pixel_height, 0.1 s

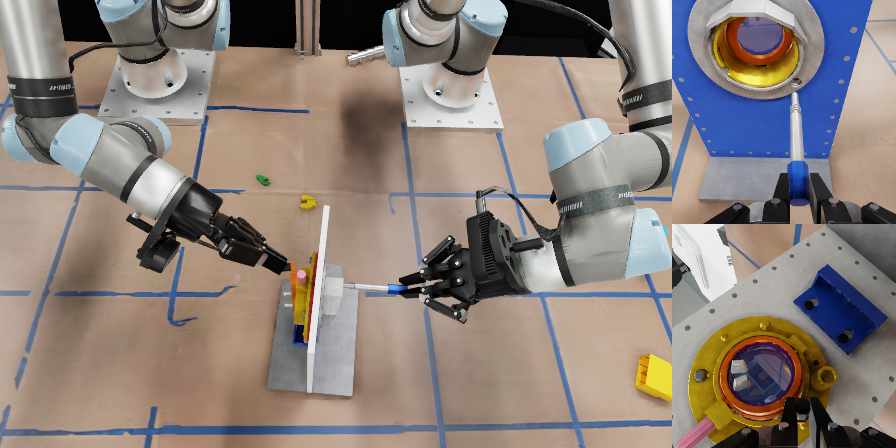R -51 589 263, 84 42 -35, -6 72 70, 11. L 148 623 243, -77 63 4, 6 0 100, 16. Camera 814, 5 87 49, 100 -6 0

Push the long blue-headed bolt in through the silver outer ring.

R281261224500508500489 L408287191500500500485
